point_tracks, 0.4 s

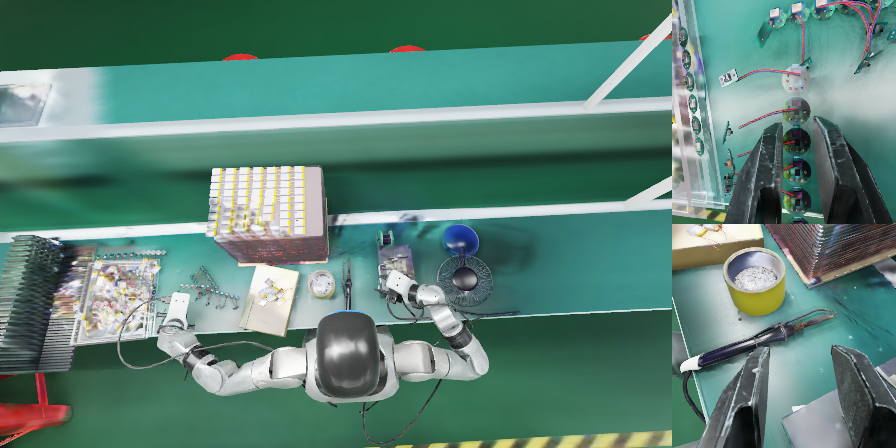R 126 174 951, -75 -11 66, 40 -86 32, 33. L -495 275 1038, -30 -17 94, 93 19 33, 14. Camera 1101, -2 -37 -93
0: (416.7, 293.9, 0.872)
1: (376.0, 292.0, 0.943)
2: (382.5, 275.4, 0.959)
10: (173.6, 328.5, 0.925)
11: (185.8, 311.3, 1.043)
12: (174.2, 310.2, 1.032)

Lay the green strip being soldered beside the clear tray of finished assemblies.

0: (411.3, 290.3, 0.878)
1: (371.6, 291.2, 0.948)
2: (377.2, 274.7, 0.966)
10: (171.7, 328.1, 0.929)
11: (182.7, 311.2, 1.046)
12: (172.9, 310.2, 1.036)
